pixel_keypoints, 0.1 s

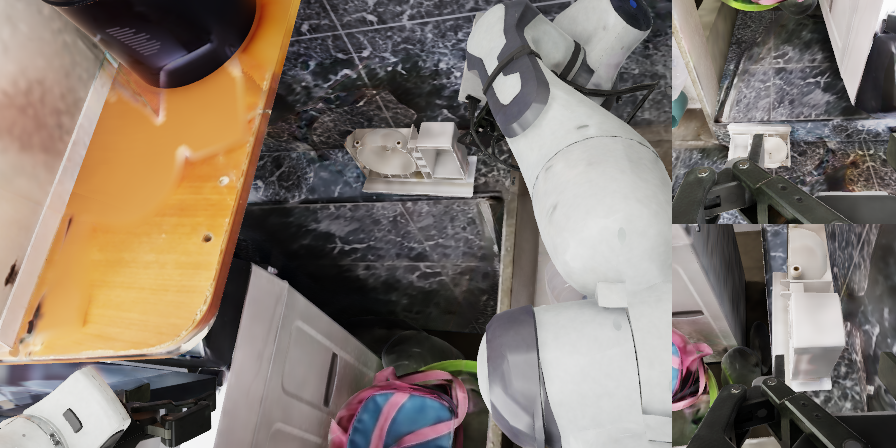R 213 -167 1042, -37 25 90, 23 -91 35, 71. L -180 199 742, 40 -4 91, -92 -1 40, 88. Camera 1218, -37 -42 -83

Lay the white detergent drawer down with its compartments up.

R671304510623385510632319508 L270807500307748501387764499
